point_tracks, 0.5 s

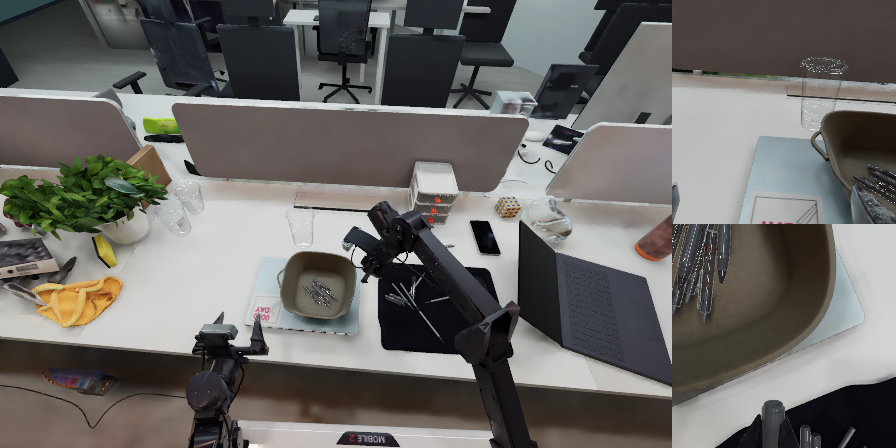R 86 124 841, -33 50 80, 52 -62 59, 10. L -229 225 722, 4 -73 69, 100 -2 -7, 86. Camera 859, 1 -66 -75
0: (387.1, 250.1, 0.744)
1: (364.6, 272.4, 0.832)
2: (369.5, 264.9, 0.850)
10: (224.8, 372.4, 0.639)
11: (261.4, 318.9, 0.718)
12: (217.8, 318.6, 0.725)

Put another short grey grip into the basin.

0: (333.7, 272.4, 0.755)
1: (319.1, 285.6, 0.854)
2: (324.2, 281.2, 0.864)
10: (224.8, 372.3, 0.639)
11: (261.4, 318.9, 0.717)
12: (217.8, 318.6, 0.725)
